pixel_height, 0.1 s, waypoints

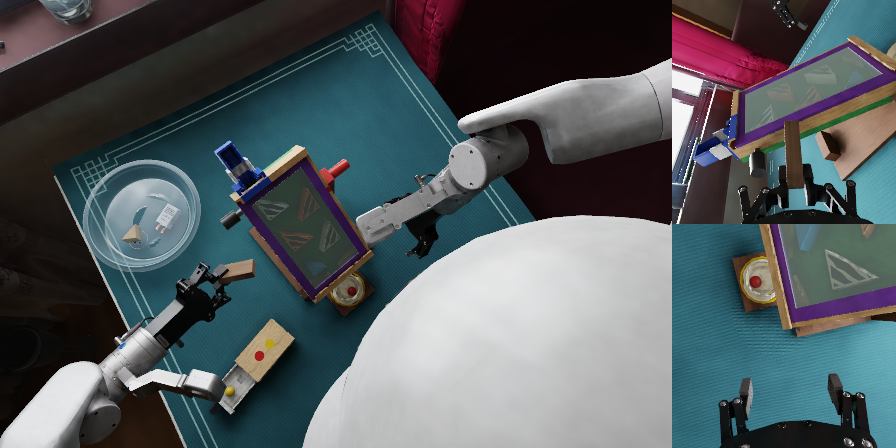R 114 772 196, -30 94 -14, -50 -3 86, 70. L -183 741 113, 63 24 74, 22 86 -46, 14. Camera 916, 0 97 26, 100 0 0

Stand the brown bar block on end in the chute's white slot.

R403231144501499499501 L223268192512518516486
